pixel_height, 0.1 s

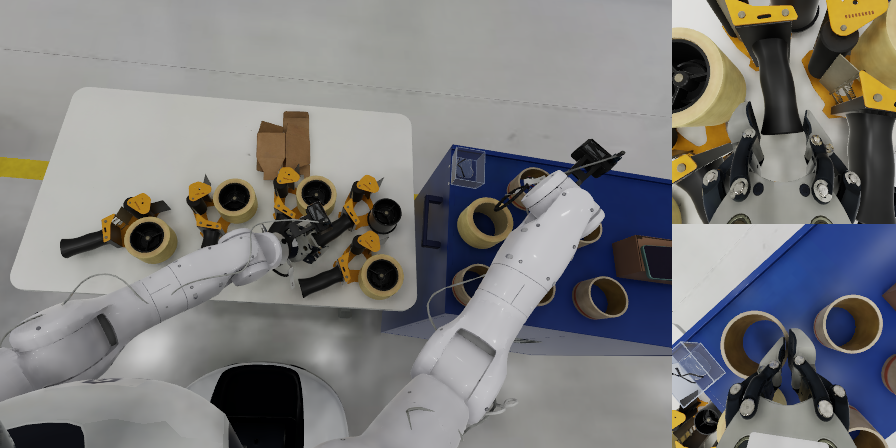R 532 703 330, 50 75 42, 65 -1 -76, 4. L 33 895 280, 67 65 36, 46 2 -89, 55. Camera 934, 7 94 34, 100 -8 0

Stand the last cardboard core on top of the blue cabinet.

R550198229500501501496 L321239040500500500459
